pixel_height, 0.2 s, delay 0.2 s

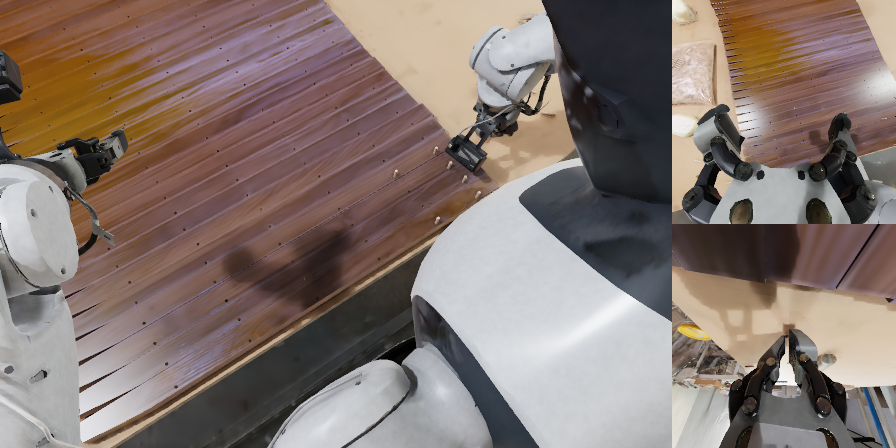R 316 789 606, 20 96 19, -70 0 71, 4. L -308 466 326, -25 60 76, 95 -1 32, 120. Camera 807, 0 89 45, 100 -1 0

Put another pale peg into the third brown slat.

R481127075475513541496
